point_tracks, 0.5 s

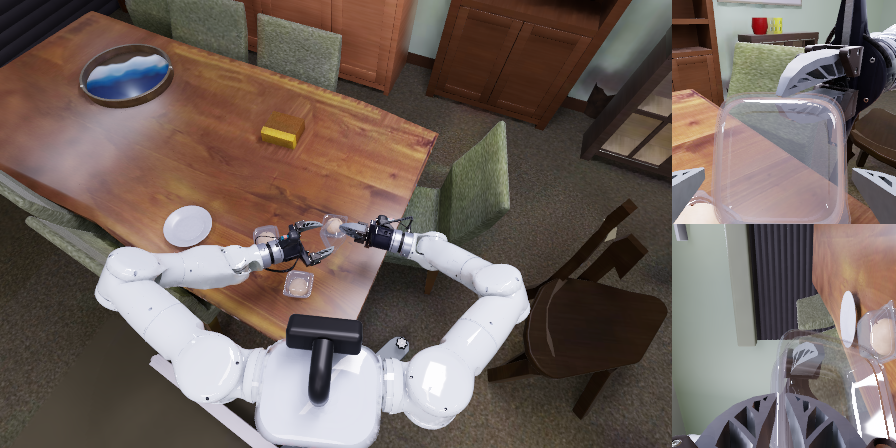R 21 12 1168, -96 -26 9, -5 51 86, 3. L -35 41 1181, 89 -26 37, 42 79 -45, 82. Camera 1208, 1 -51 -86
0: (380.0, 237.7, 1.157)
1: (343.0, 225.9, 1.158)
2: (342.5, 229.6, 1.178)
10: (289.5, 247.8, 1.137)
11: (331.7, 250.0, 1.158)
12: (318.6, 224.2, 1.204)

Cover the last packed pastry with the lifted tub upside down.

0: (380.0, 237.7, 1.157)
1: (342.9, 226.1, 1.160)
2: (342.5, 229.4, 1.177)
10: (293.1, 247.0, 1.141)
11: (334.3, 247.9, 1.165)
12: (322.6, 224.9, 1.206)
